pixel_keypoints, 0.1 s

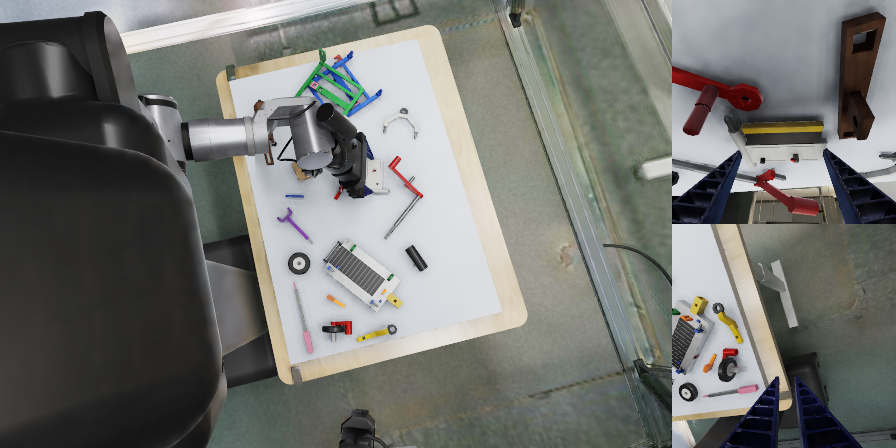R 46 370 792, 20 -5 98, -4 100 5, 17. L 82 -118 1011, 43 18 89, 4 -98 18, 82. Camera 995, 0 -17 -99

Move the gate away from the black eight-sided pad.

R515853498525787499524811499 L514404501534409497533446504
